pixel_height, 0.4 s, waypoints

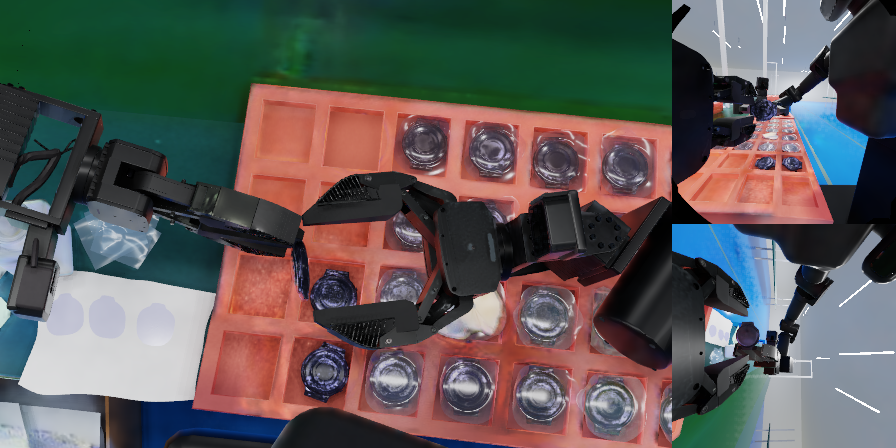R -26 758 134, -98 -17 -13, -12 -5 99, 73. L -43 755 161, 95 17 -26, -17 98 2, 22. Camera 906, 0 98 22, 100 0 0

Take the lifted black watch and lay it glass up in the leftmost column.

R301268148500500500501 L286235150500500500489
